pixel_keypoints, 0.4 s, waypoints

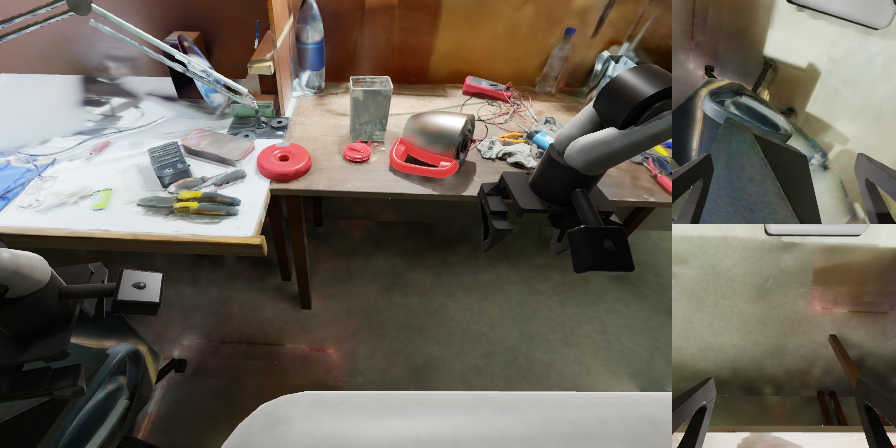R 241 26 430, -3 70 71, -100 -3 -1, 89. L -289 145 381, -6 70 71, 26 70 -67, 89. Base. Camera 557, 0 -70 -72

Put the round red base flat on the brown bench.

R733416501724531500645528500 L187600502238762501261627501 B520502500
